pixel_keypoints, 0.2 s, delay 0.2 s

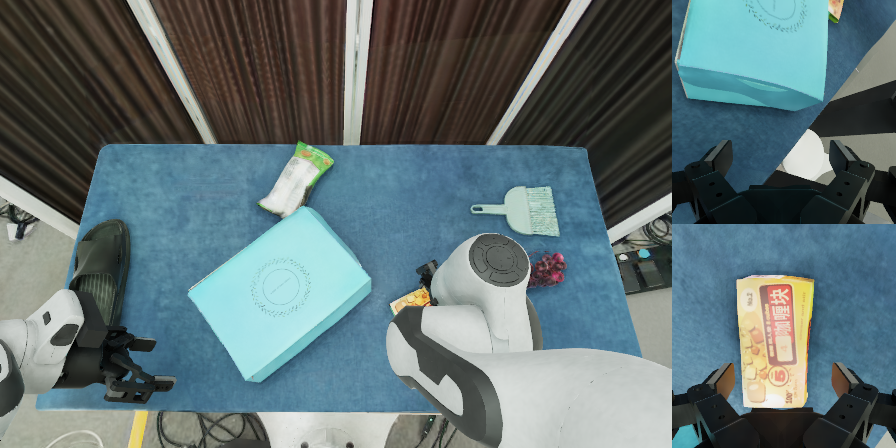R 192 157 794, 1 35 94, 44 84 -32, 85. L -280 222 664, 59 30 75, 62 44 -65, 85. Camera 868, -1 -36 -93

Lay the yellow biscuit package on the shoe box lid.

R610597545581581539611656537 L246702500338743498314676502
